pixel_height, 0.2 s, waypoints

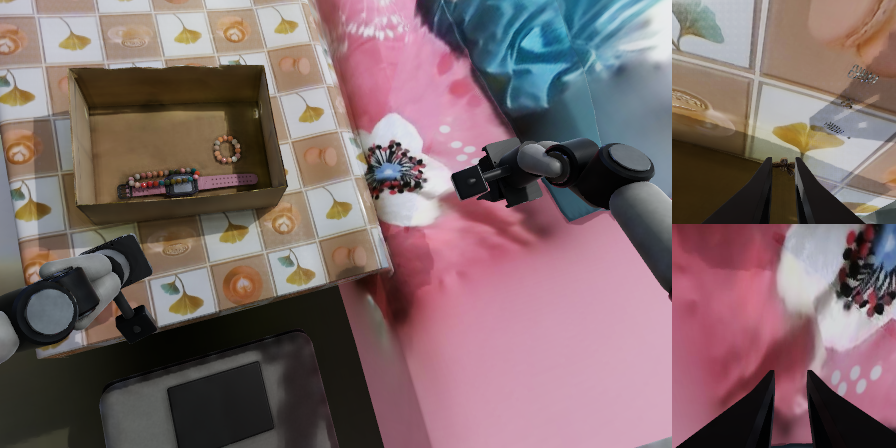R 434 623 262, -1 100 0, -34 0 94, 21. L -143 753 135, -4 94 34, -88 13 -46, 14. Camera 798, 26 93 27, 96 -27 0

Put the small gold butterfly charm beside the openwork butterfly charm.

R481190175500500500499 L101257047504499500495
